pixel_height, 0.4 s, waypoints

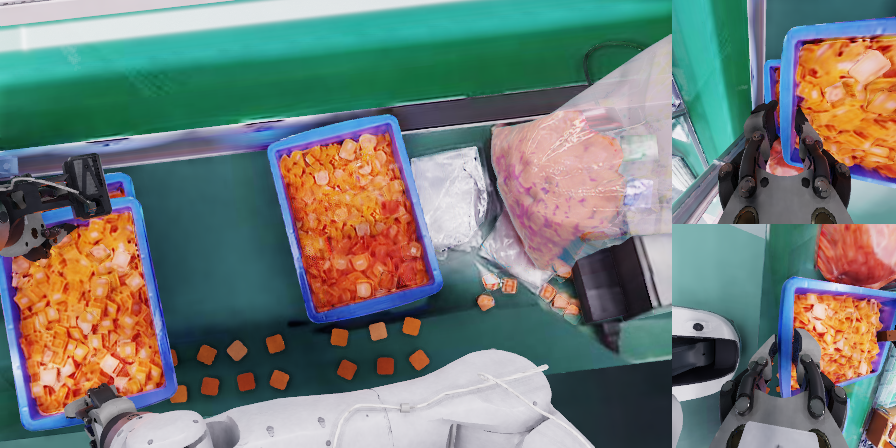R -283 989 -31, -57 80 19, -23 -37 90, 21. L -331 990 204, 25 93 27, 24 21 -95, 21. Camera 1151, 0 98 19, 100 0 0

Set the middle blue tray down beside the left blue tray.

R094414152500500499479 L064218153500500501479
